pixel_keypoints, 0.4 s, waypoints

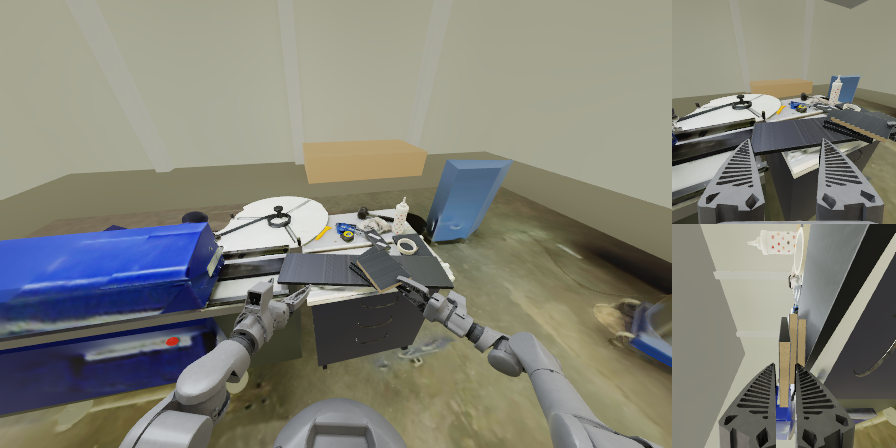R 244 225 739, -70 -41 59, 0 83 56, 33. L -149 198 632, 18 -21 96, 98 12 -16, 119. Base. Camera 682, 1 -82 -57

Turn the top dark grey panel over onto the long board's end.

R590613515561581526559587501 L436624500475596500435585500 B500500500
